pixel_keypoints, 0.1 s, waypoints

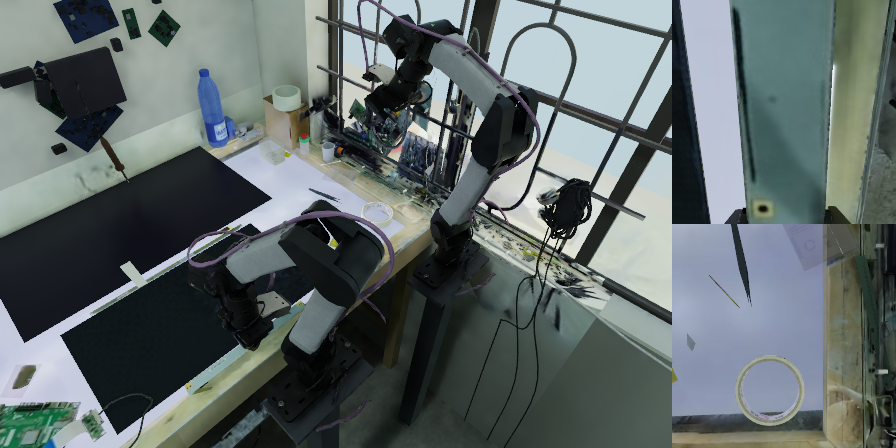R 116 -266 1073, -32 42 85, 70 -49 51, 90. L -181 248 926, -2 72 69, 71 50 -50, 22. Camera 856, 0 -73 -69

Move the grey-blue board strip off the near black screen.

R570286500 L412636515425694514415679511
